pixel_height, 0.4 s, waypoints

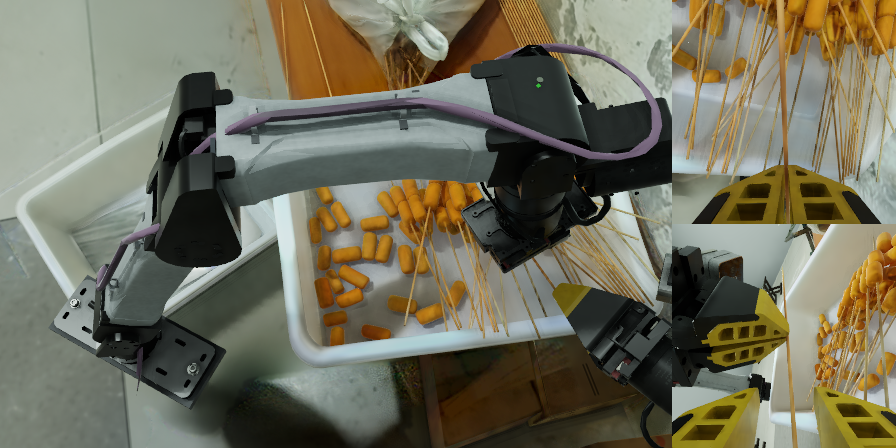R 224 609 210, -67 17 72, 39 91 14, 33. L 188 605 269, 22 97 7, 86 -23 45, 2. Camera 802, 0 90 43, 100 0 0

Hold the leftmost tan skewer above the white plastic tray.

R568299194500500500499 L528241207501499499499
